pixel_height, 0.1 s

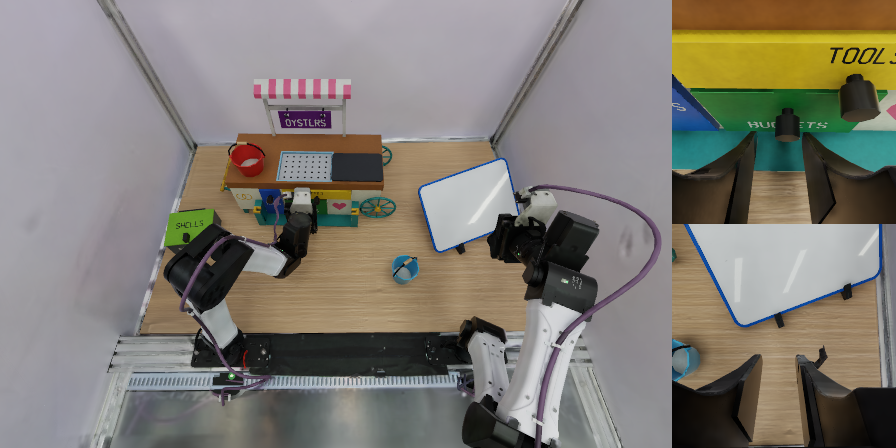R 361 629 326, 0 57 82, 100 -1 0, 31. L -116 797 512, 2 27 96, 100 1 -2, 36. Camera 863, -2 86 51, 100 2 0

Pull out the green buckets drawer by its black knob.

R499238234500500500501 L306209073502502498501
